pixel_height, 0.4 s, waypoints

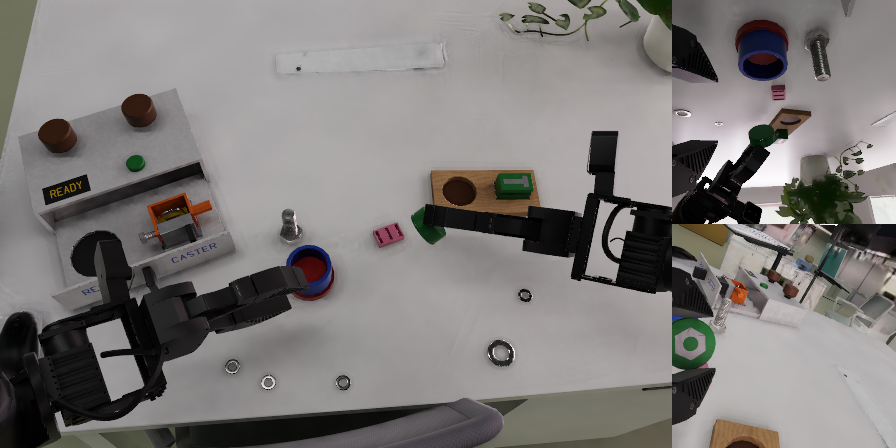R 137 677 372, -86 37 36, 50 78 38, 49. L -55 645 252, 81 42 42, 42 -90 9, 55. Camera 767, 0 88 47, 100 0 0

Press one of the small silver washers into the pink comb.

R449203082513484473458 L261303122526520513492
